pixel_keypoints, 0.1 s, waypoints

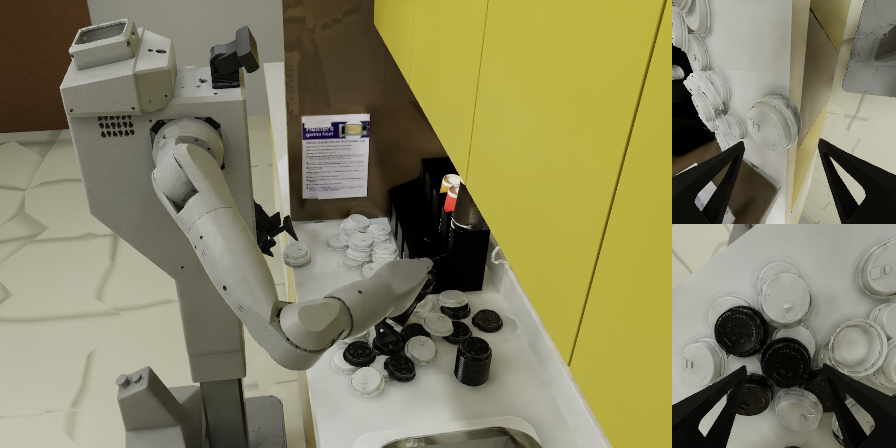R 131 266 1789, -32 69 65, 44 -50 75, 89. L -160 65 2117, 54 65 54, -83 51 21, 89. Camera 1305, 0 -83 -56

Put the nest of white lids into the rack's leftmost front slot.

R569612500542676499560634501 L429500501438550501467524501
